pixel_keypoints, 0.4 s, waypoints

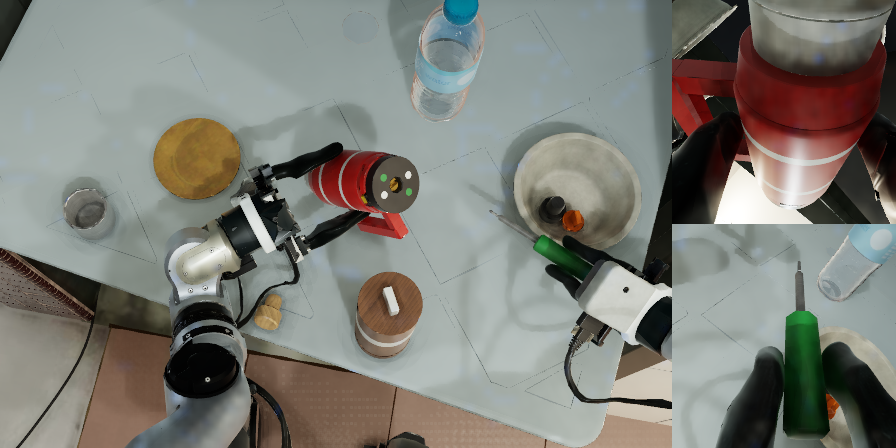R 225 34 856, -62 -51 59, 52 -84 -17, 18. L 9 -43 873, 89 -46 6, -41 -84 -35, 59. Camera 937, 0 -30 -95

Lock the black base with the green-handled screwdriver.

R820549409707495439712458435 L404519500495394503522478498
